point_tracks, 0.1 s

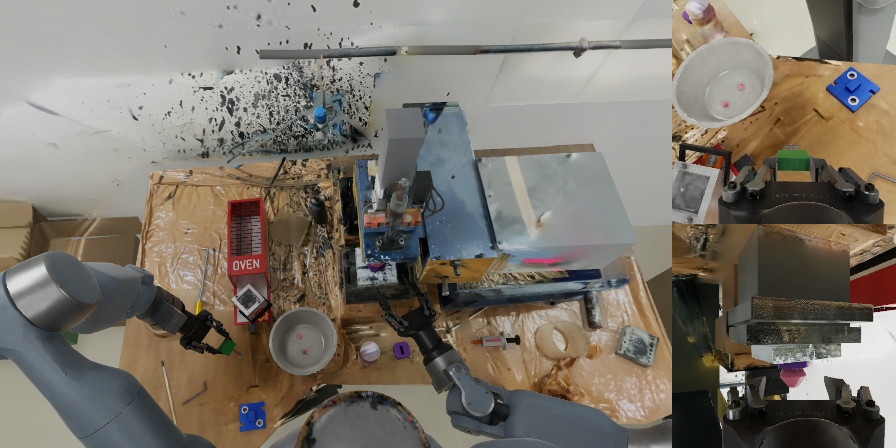R 123 133 1003, -47 -74 49, -88 41 -23, 64. L -266 293 1083, 47 55 69, -54 80 -27, 34. Camera 1187, 1 -47 -88
0: (421.1, 329.5, 0.945)
1: (407.0, 275.5, 1.013)
2: (374.6, 292.1, 0.994)
10: (191.3, 326.4, 0.999)
11: (218.9, 355.6, 1.075)
12: (232.4, 336.2, 1.090)

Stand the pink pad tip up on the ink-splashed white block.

0: (421.1, 329.6, 0.945)
1: (407.1, 275.5, 1.013)
2: (374.6, 292.2, 0.994)
10: (186.6, 327.3, 1.018)
11: (221.7, 350.9, 1.091)
12: (226.0, 343.4, 1.097)
